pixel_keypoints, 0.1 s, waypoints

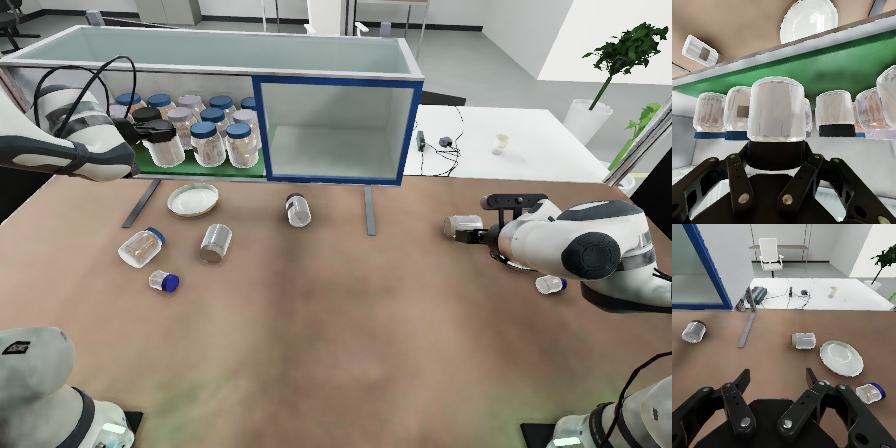R 354 24 789, 0 -6 100, 100 -1 0, 88. L -483 -262 878, 29 -35 89, -95 -24 21, 80. Camera 822, 3 -71 -71

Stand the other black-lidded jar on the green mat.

R667522500620514501663514500 L294358526318348520342356525
